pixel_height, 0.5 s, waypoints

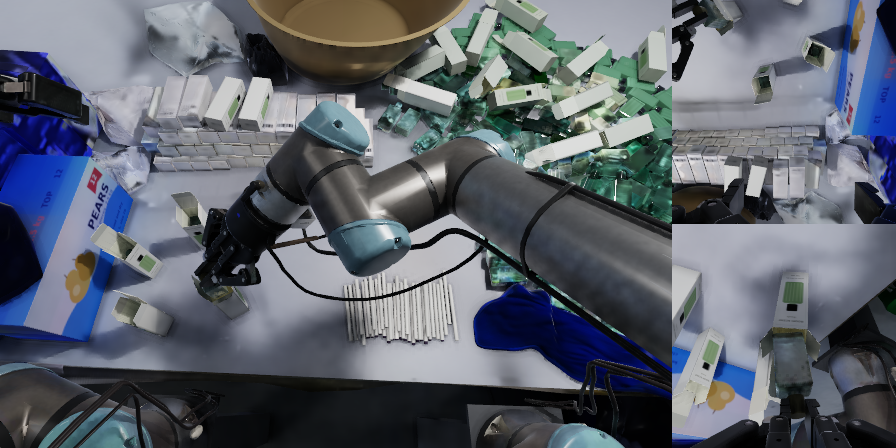R -206 558 180, -66 67 -35, 48 2 -88, 16. L -349 354 314, 2 90 44, -100 0 5, 88. Camera 756, -2 90 43, 100 2 0

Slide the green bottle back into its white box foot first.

R206274208500500499484
